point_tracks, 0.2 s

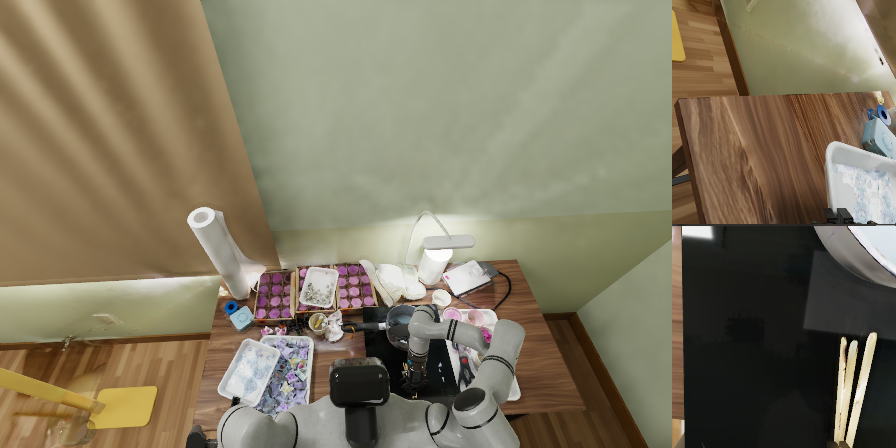R 253 555 1070, 3 87 49, 98 -11 14, 1. L -328 574 1054, -21 -5 98, 26 -97 0, 5. Camera 1276, -3 -63 -78
0: (415.9, 368.6, 1.011)
1: (409.6, 393.0, 1.069)
2: (415.8, 391.9, 1.071)
10: (230.6, 425.5, 0.936)
11: (235.8, 397.4, 1.054)
12: (233.8, 404.9, 1.054)

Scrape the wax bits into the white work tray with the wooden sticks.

0: (415.8, 368.6, 1.011)
1: (409.8, 393.0, 1.069)
2: (415.6, 391.9, 1.071)
10: (226.0, 425.5, 0.937)
11: (227.1, 399.7, 1.051)
12: (226.3, 405.9, 1.051)
